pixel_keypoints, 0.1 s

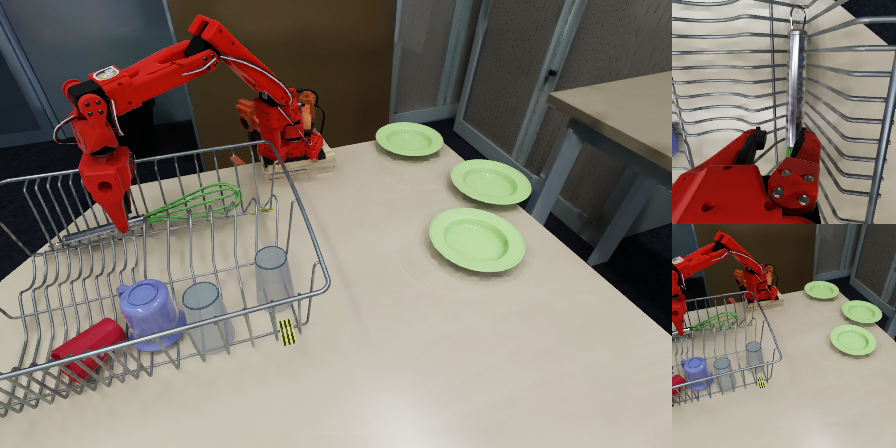R -274 -14 512, -7 80 60, -31 -59 75, 27. Camera 382, 1 -75 -66

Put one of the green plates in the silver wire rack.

R261344484287495483291461490
